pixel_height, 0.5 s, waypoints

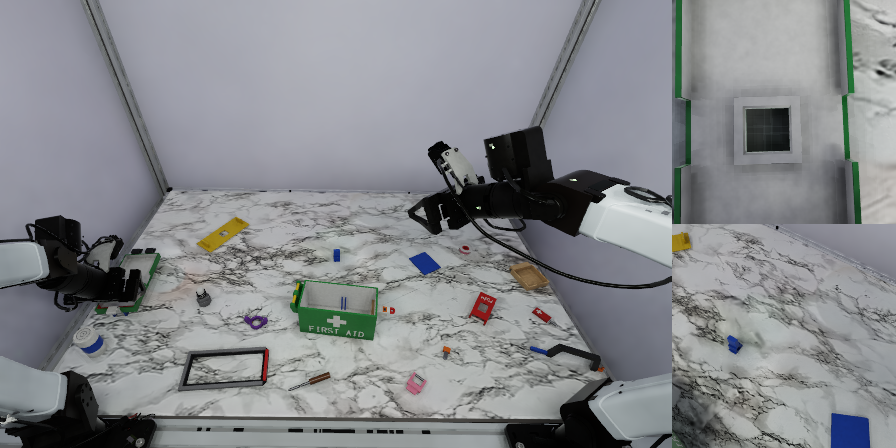R 189 378 510, -50 56 66, 80 1 60, 95. L -476 594 461, -2 88 48, 100 -2 6, 95. Camera 643, 1 65 76, 100 -1 0

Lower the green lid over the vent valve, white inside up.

R431204264 L117287055502497502500
